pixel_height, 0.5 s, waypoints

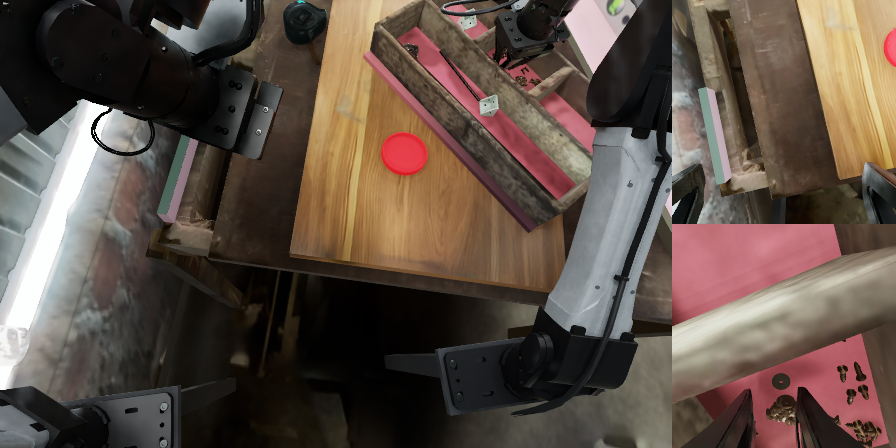R 329 536 482, -4 100 5, 95 2 30, 25. L -94 358 243, 14 89 43, 94 2 -34, 90. Camera 598, 6 95 32, 100 -6 0

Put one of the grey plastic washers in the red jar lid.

R506065058502500499499 L225111240500500500501
